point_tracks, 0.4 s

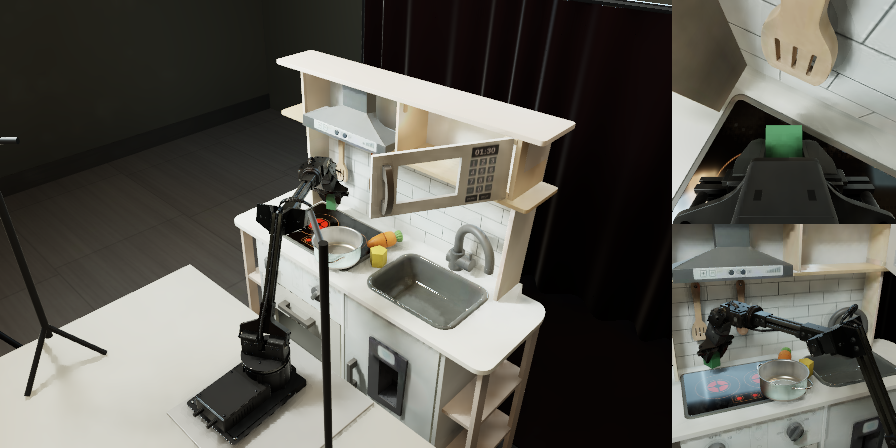R -10 -70 1522, 17 47 86, 95 16 -27, 26. Camera 870, -1 -85 -53
0: (324.0, 172.5, 1.418)
1: (324.2, 196.3, 1.528)
2: (340.6, 198.8, 1.516)

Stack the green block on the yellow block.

0: (327.5, 174.1, 1.396)
1: (333.0, 198.2, 1.504)
2: (345.0, 201.5, 1.490)
